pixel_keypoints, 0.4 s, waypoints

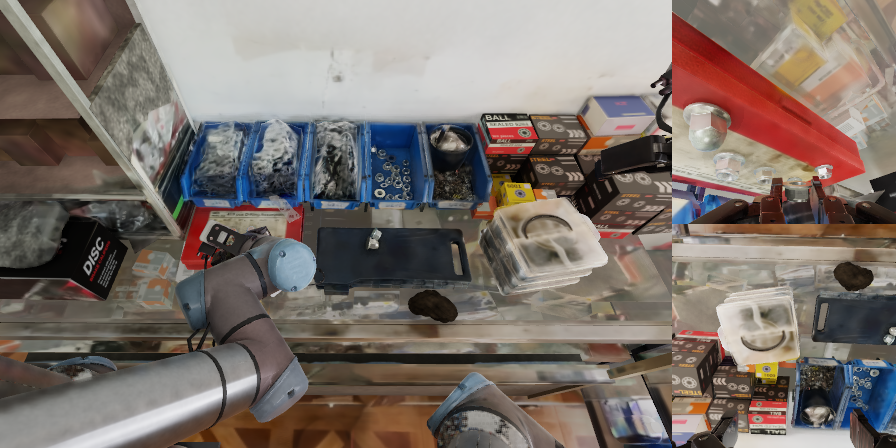R 374 -69 433, 3 6 100, -100 2 3, 87. L -234 47 768, -56 -6 83, -72 54 -44, 25. Camera 765, -1 -54 -84

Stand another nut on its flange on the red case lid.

R883376500841417500750420500 L410548545388540545396530531
